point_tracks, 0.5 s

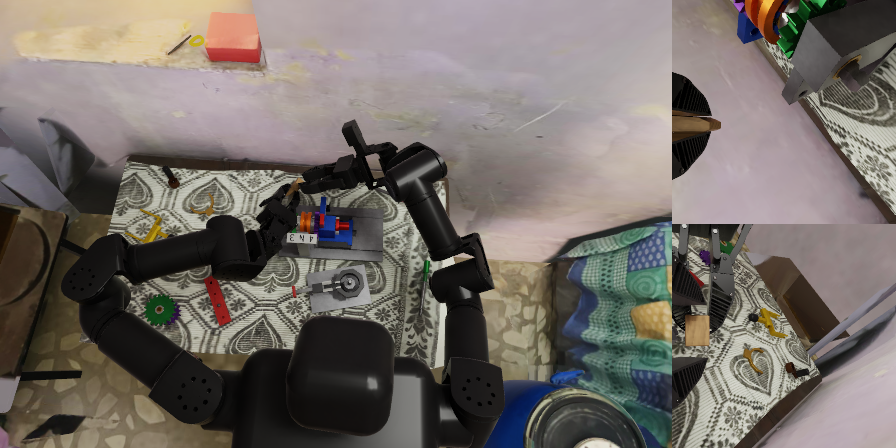R -81 -109 1111, -92 17 36, 18 -62 76, 41. L -121 -86 1128, 18 -61 77, -75 -59 -29, 12. Camera 1243, 1 -32 -95
0: (347.8, 172.1, 1.068)
1: (302.2, 188.7, 1.087)
2: (307.7, 175.8, 1.134)
10: (276.9, 218.8, 1.035)
11: (285.3, 187.7, 1.123)
12: (294.9, 195.2, 1.132)

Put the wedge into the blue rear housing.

0: (343.0, 173.1, 1.073)
1: (297.8, 189.6, 1.093)
2: (303.3, 176.9, 1.139)
10: (277.0, 218.8, 1.035)
11: (287.2, 189.1, 1.125)
12: (293.2, 193.8, 1.131)
